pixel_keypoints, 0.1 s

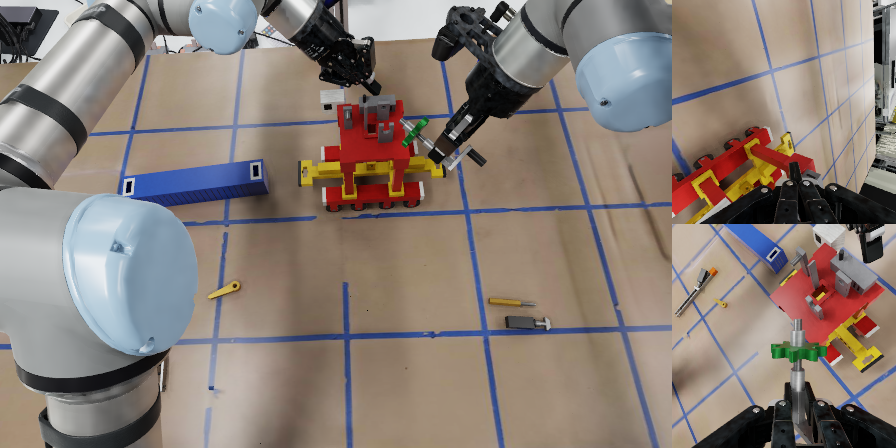R 151 -106 627, -34 45 83, 59 -59 56, 15. L 68 -240 761, 71 47 52, 63 -12 -76, 0. Camera 797, -6 -41 -91

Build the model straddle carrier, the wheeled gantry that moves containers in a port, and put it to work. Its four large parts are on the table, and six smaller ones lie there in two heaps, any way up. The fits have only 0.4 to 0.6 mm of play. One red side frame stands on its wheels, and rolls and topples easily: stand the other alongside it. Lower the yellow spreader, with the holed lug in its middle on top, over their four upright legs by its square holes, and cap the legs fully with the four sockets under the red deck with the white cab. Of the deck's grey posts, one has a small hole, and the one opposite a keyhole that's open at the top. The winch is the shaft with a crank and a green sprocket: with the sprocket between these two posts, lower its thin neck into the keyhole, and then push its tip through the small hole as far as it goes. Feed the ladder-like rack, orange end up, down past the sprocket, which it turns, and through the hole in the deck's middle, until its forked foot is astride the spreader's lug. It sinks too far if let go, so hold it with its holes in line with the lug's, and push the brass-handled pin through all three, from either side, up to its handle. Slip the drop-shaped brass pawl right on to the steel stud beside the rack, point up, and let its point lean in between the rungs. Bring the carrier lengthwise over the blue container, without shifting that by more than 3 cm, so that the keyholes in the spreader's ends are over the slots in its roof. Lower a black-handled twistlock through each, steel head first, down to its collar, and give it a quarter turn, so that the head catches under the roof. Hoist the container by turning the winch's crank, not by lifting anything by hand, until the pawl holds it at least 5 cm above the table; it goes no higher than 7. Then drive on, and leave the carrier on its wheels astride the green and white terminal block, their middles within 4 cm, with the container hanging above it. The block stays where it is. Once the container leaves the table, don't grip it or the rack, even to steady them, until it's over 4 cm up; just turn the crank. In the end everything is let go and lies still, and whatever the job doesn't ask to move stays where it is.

R624265477567356488577354473 L489227500542294500534300500
